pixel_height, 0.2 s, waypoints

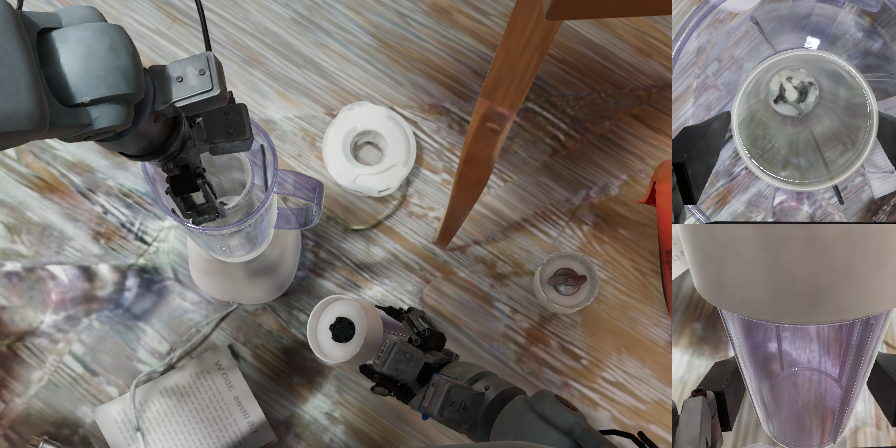R 42 1117 183, -55 67 49, 42 -29 86, 68. L -129 907 318, 23 97 6, 22 0 -97, 86. Camera 1218, 0 96 28, 100 0 0

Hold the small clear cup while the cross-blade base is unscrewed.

R362344116500495495489 L216176322500500500506
